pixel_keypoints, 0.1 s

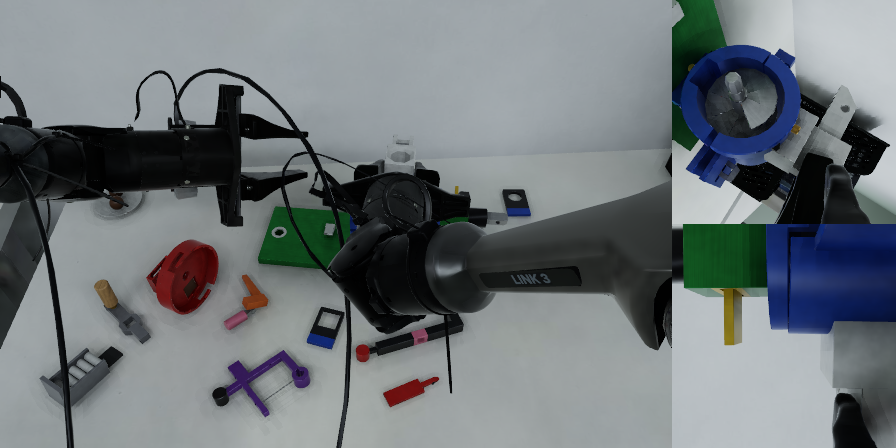R 69 -55 619, 17 -44 88, -99 -10 14, 32. L -46 -76 612, 84 -8 54, 5 -97 -23, 35. Camera 547, -5 -69 -72

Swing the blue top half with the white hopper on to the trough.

R554501502585433502542429502 L351400500459355499457437501
